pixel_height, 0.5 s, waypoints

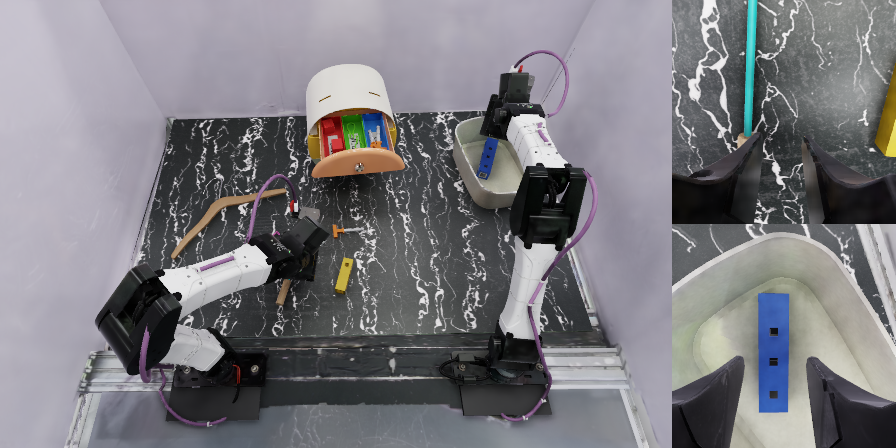R 411 832 759, 29 70 65, 93 -4 -37, 47. L -109 891 399, 5 85 52, 98 4 -17, 31. Camera 951, -2 86 50, 100 3 0

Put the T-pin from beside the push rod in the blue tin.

R491149140492497505500 L320241069530481497496
